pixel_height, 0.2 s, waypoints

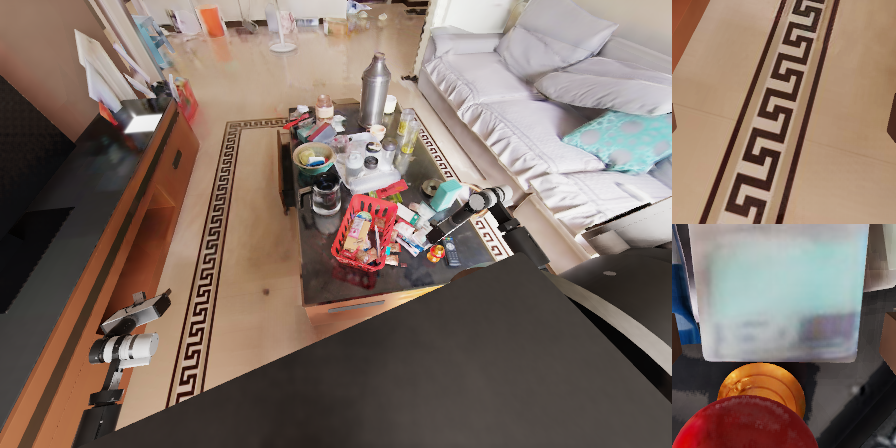R 399 806 488, -12 98 13, 82 2 57, 68. L -643 831 261, -29 69 66, 92 -1 40, 74. Base. Head -23 54. Camera 864, 1 82 57, 100 -1 0

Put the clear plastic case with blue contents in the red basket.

R429241044500500500499 L156296032500500500500 E500500
